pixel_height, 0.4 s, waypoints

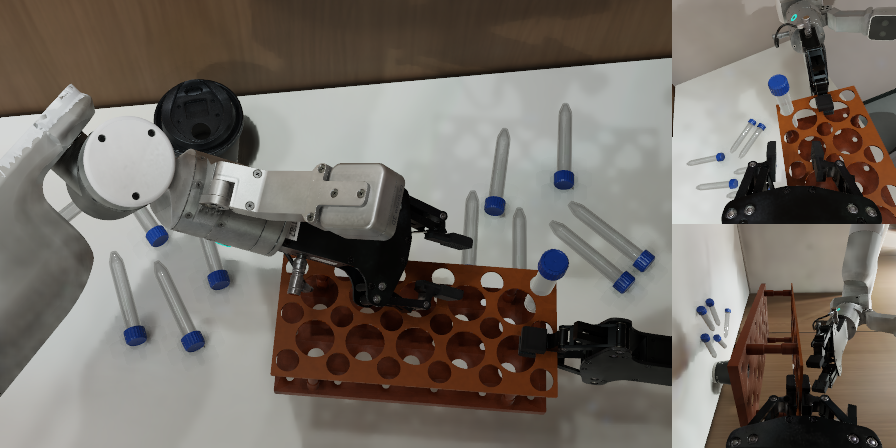R 153 748 245, -99 0 14, 0 -100 -1, 4. L 82 712 296, 89 44 -8, -20 23 -95, 32. Camera 970, 0 91 42, 100 0 0

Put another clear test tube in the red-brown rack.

R535344222500500500496 L347250267539518528501
